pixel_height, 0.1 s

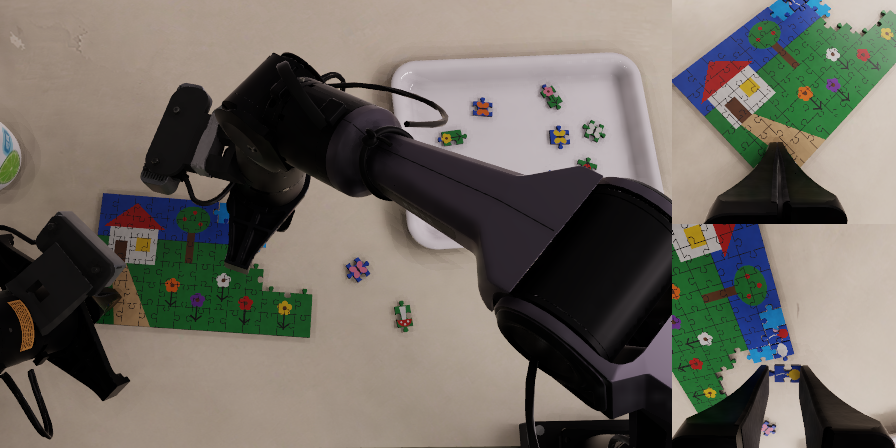R 13 789 246, 1 100 1, 32 -1 95, 23. L -130 821 158, 42 85 32, 66 -3 -75, 0. Camera 836, 9 96 28, 100 -9 0

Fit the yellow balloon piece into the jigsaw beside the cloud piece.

R256207042500485500494 L098308010498499503500
